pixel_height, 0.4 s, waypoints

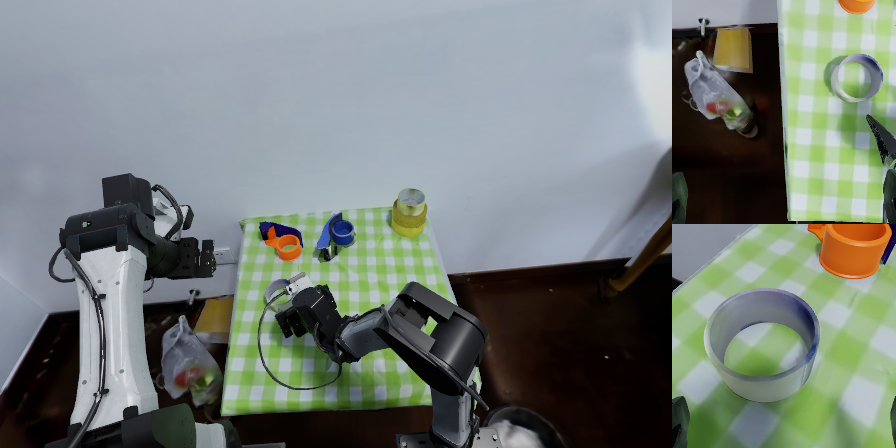R -125 757 449, -48 51 72, 83 -2 56, 97. L -306 513 386, -4 89 45, 100 1 7, 97. Camera 829, -3 72 69, 100 4 0

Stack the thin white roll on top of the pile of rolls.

R291300080503505505501 L186267316500500500501
